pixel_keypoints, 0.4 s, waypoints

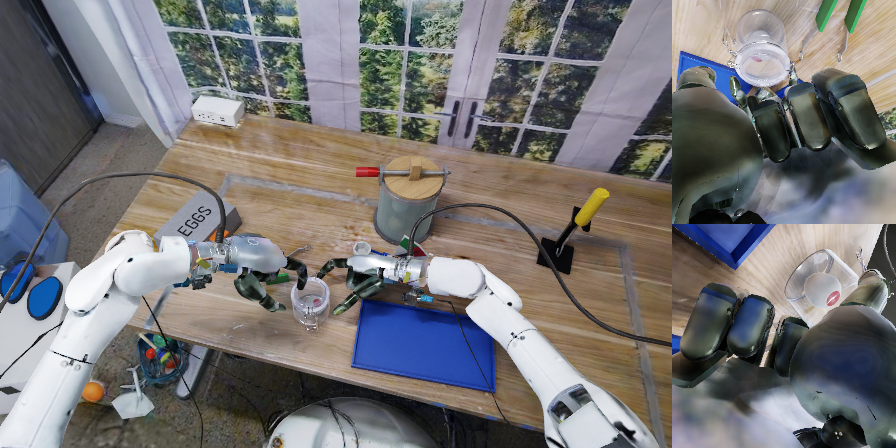R -7 160 939, -68 71 18, 37 55 -74, 91, tips -46 -117 242, -45 -226 241, -13 -141 144, 13 -141 142, 25 -150 134. L -91 138 828, 29 72 63, 55 -66 50, 44, tips -40 139 239, -39 196 237, -10 148 141, 10 148 135, 28 157 124. Camera 895, 0 -60 -80

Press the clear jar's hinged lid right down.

R567544429514576436537634426t500500500r500500500l500500500 L392538448440572469401639439t492480500i490526498
